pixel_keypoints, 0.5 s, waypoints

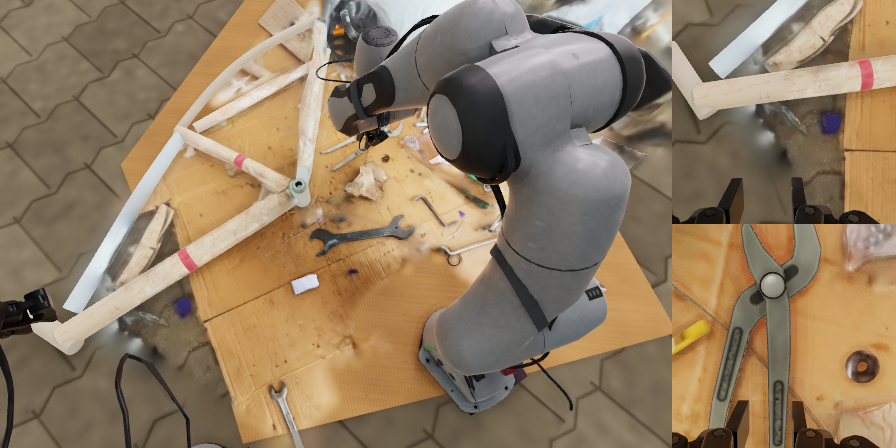R 77 -227 1062, -1 37 93, 63 73 -28, 30. L -441 141 576, -8 21 98, 89 -44 16, 33. Camera 951, 0 -36 -93

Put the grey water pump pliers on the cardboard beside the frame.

R537279366524322383540345379 L139647501221629501182657499
